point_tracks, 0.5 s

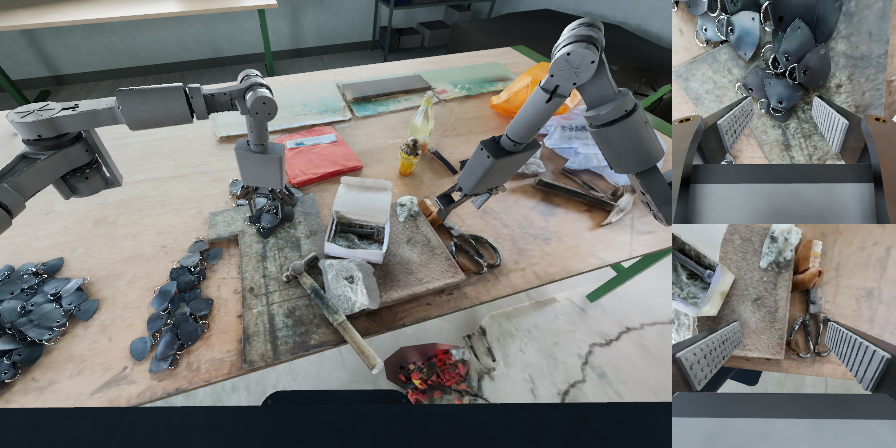R 264 -28 630, -7 50 86, 92 -29 24, 81. L -174 -33 745, -9 63 77, 99 11 3, 64. Base. Head 0 50. Camera 621, 0 -64 -77
0: (486.3, 175.3, 0.526)
1: (438.5, 217.9, 0.617)
2: (476.7, 204.7, 0.642)
10: (263.6, 175.7, 0.653)
11: (284.5, 213.2, 0.746)
12: (251.7, 209.4, 0.744)
base: (0.000, 0.000, 0.000)
head: (0.000, 0.873)

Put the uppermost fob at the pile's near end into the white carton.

0: (486.3, 175.4, 0.526)
1: (438.4, 218.0, 0.617)
2: (476.6, 204.8, 0.642)
10: (263.8, 177.5, 0.658)
11: (284.7, 214.3, 0.752)
12: (251.2, 211.0, 0.748)
base: (0.000, 0.000, 0.001)
head: (0.000, 0.872)
